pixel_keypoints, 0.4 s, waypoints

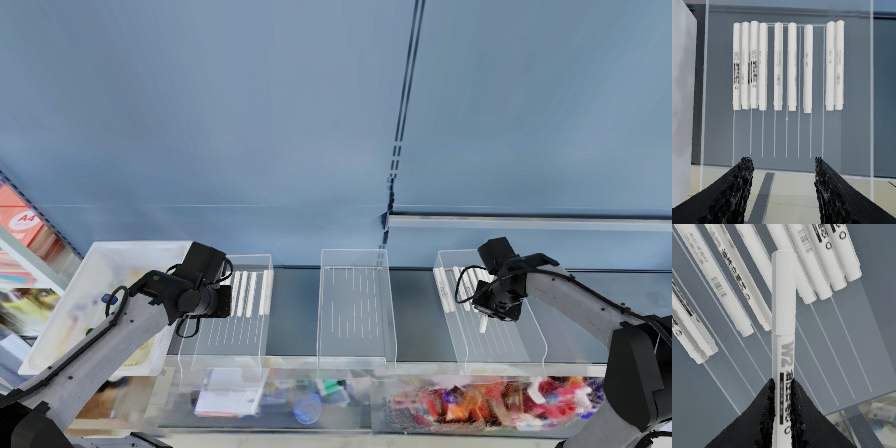R 380 220 879, 8 52 85, 90 34 -29, 12. L -271 185 806, -1 28 96, 100 -3 2, 44. Camera 890, -1 -65 -76

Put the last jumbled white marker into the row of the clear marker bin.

R656577553630598547638600558 L365614500399618500368620500
